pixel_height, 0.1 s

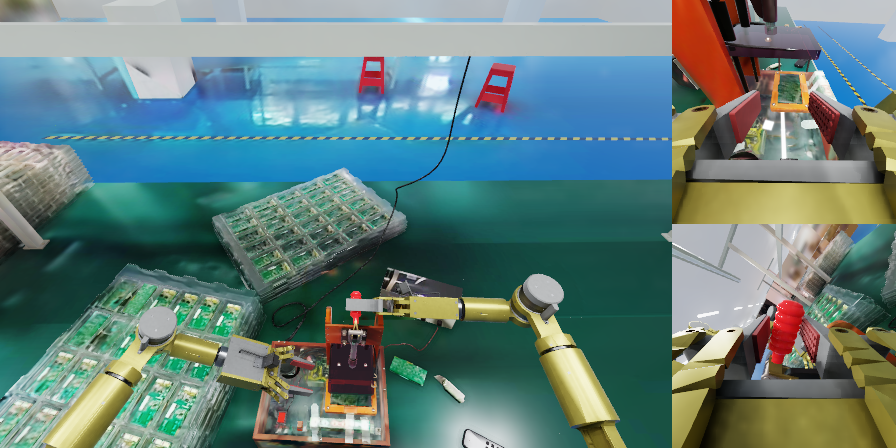R 38 570 372, -100 0 4, 2 84 55, 34. L -64 780 308, 88 47 -4, -3 -4 -100, 53. Base. Camera 941, 0 68 74, 100 0 0

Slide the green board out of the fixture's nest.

R353305369496500500497 L311380156504502498502 B500500500
